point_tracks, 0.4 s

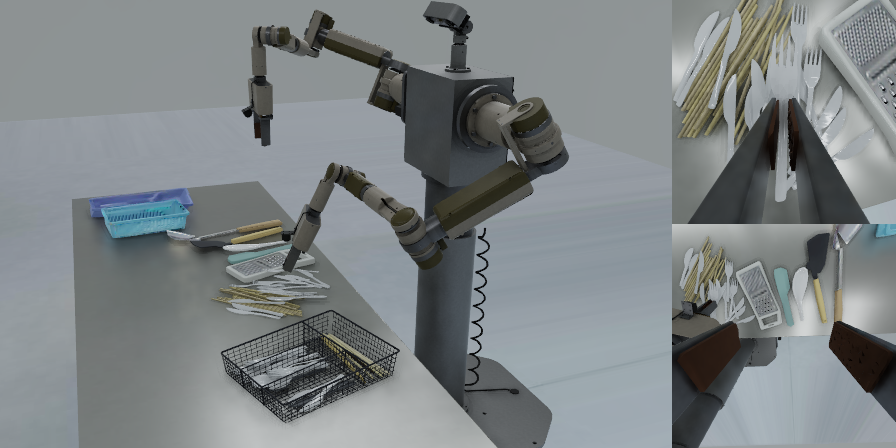R -220 -258 2156, 1 93 36, -31 -34 89, 84. L -133 117 2020, -42 86 30, -4 -35 94, 7. Camera 878, 0 -94 -34
0: (260.6, 97.6, 2.113)
1: (266.2, 141.7, 2.110)
2: (258.6, 133.7, 2.202)
10: (305.9, 229.1, 1.984)
11: (288.6, 263.8, 2.033)
12: (288.4, 267.7, 2.007)

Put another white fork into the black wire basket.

0: (260.5, 97.6, 2.113)
1: (266.2, 141.7, 2.110)
2: (258.6, 133.7, 2.202)
10: (303.7, 226.7, 1.905)
11: (284.9, 263.8, 1.947)
12: (285.8, 267.5, 1.924)
